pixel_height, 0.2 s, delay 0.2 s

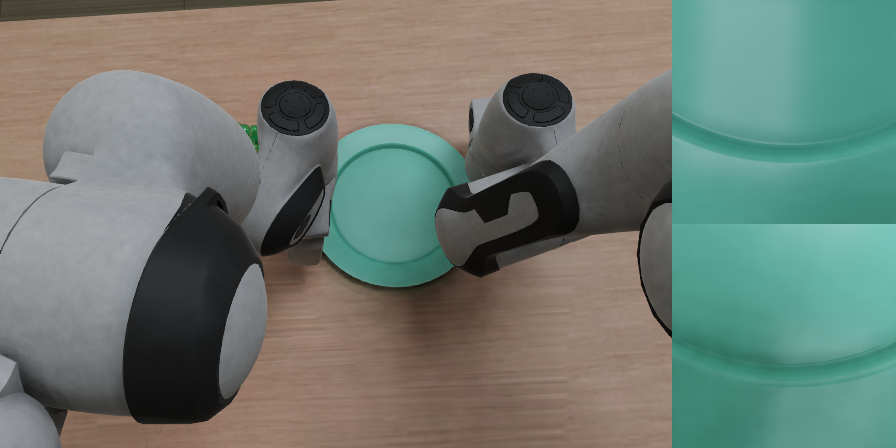R 205 900 346, 1 100 0, -4 0 100, 78. L -43 898 337, -1 100 1, 3 1 -100, 78. Camera 915, 0 95 32, 100 0 0

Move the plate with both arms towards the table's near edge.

R479199015499500501493 L308205017499499499493
